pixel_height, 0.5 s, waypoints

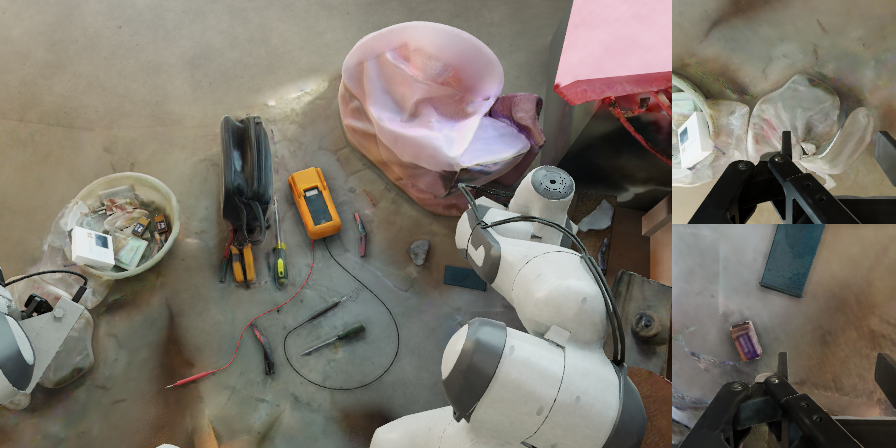R 375 1181 459, 6 100 6, -13 -5 99, 65. L -504 973 199, -9 99 4, -42 0 -91, 63. Camera 1315, 0 92 40, 100 0 0

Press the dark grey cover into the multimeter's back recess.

R470263089494534508501 L036346341500500500499
